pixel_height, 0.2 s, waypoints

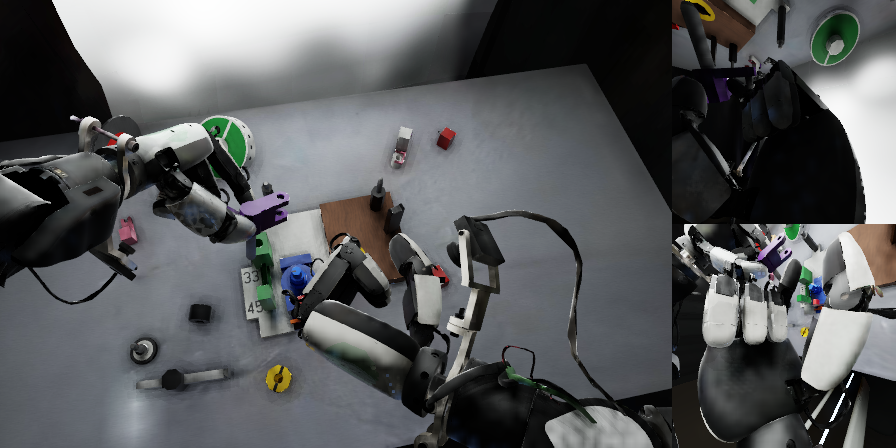R 37 401 163, 7 71 70, 100 -7 -3, 28, tips 43 101 69, 46 47 73, 27 74 4, 40 74 -9, 51 73 -27. L -100 443 217, 96 27 -6, -5 39 92, 22, tips 36 -97 69, 35 -47 70, 12 -75 5, 24 -77 -10, 38 -77 -26. Camera 640, 0 90 43, 100 0 0

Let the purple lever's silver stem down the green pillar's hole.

R409232246484509509509t500501500i500500500 L246221176516503495478t500500500
